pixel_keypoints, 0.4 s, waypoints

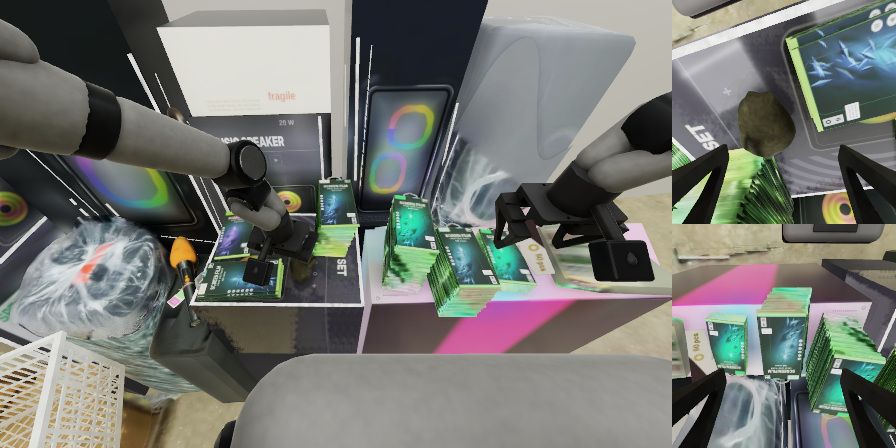R 296 27 392, 0 62 78, -100 0 0, 89. L -103 67 561, 6 59 80, -96 -20 22, 85. Base. Camera 520, 0 -70 -72

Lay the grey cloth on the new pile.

R752438500 L451493511449527524481560491 B500500500
